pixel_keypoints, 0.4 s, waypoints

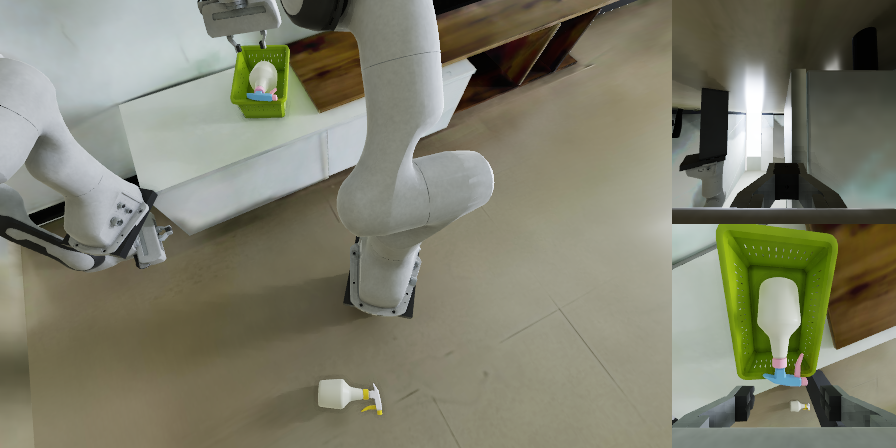R -243 -504 861, 12 68 72, 99 -10 -7, 57. L -597 23 1083, 89 -39 22, -45 -82 36, 0. Camera 1217, 0 -41 -91

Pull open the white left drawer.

R400159500401239501430232500 L303525506337502506338509506
